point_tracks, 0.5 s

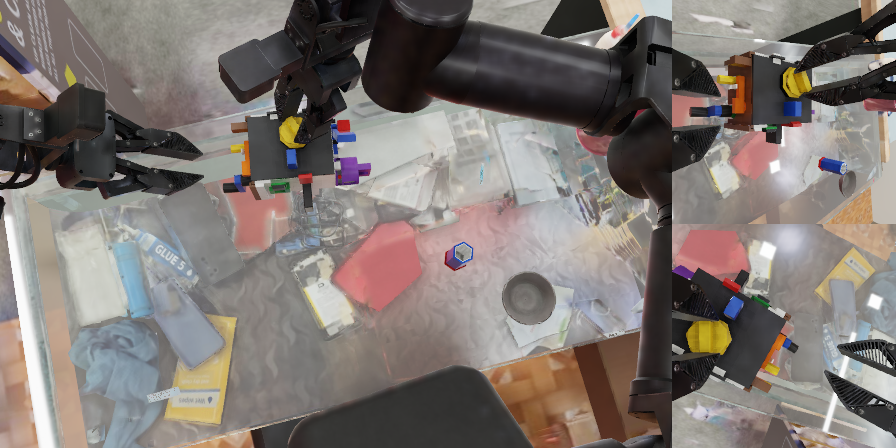R -51 -130 864, -24 37 90, -57 -80 18, 29. L -188 -74 857, 73 8 68, 8 98 -20, 26. Camera 961, 0 -20 -98
0: (316.4, 70.6, 0.756)
1: (307.2, 138.7, 0.860)
2: (286.0, 109.2, 0.868)
10: (98.9, 152.7, 0.776)
11: (190.4, 183.7, 0.853)
12: (189.0, 149.7, 0.862)

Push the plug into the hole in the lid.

0: (316.3, 72.4, 0.761)
1: (309.9, 144.1, 0.863)
2: (283.3, 107.7, 0.874)
10: (99.0, 152.7, 0.776)
11: (190.4, 183.6, 0.853)
12: (189.1, 149.7, 0.862)
